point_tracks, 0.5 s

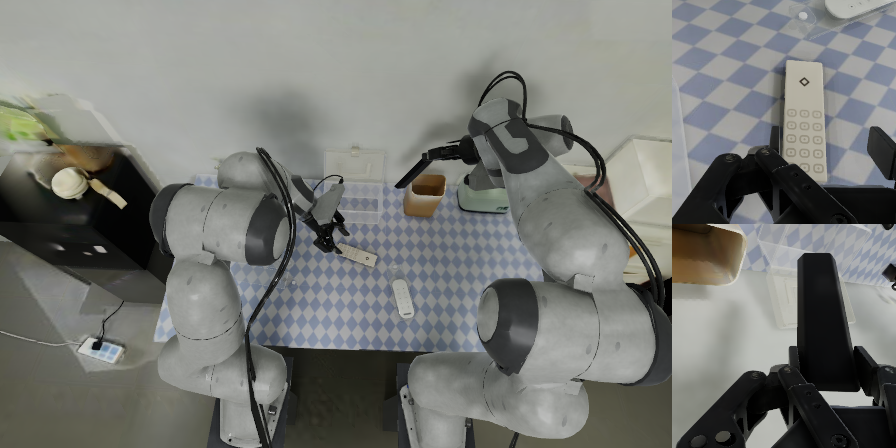R 260 -183 1004, -56 -1 83, -82 12 -56, 46. L 23 62 1180, 61 61 51, -34 78 -53, 69. Camera 1136, 1 -48 -88
0: (469.6, 149.9, 0.904)
1: (439.7, 156.5, 1.022)
2: (423.2, 156.9, 0.985)
10: (319.3, 220.4, 1.119)
11: (338.5, 254.8, 1.157)
12: (347.6, 232.4, 1.204)

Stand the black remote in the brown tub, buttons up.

0: (458.5, 134.0, 0.924)
1: (439.9, 146.6, 1.044)
2: (431.5, 146.2, 1.038)
10: (315.9, 223.4, 1.139)
11: (334.1, 256.0, 1.187)
12: (343.6, 232.9, 1.228)
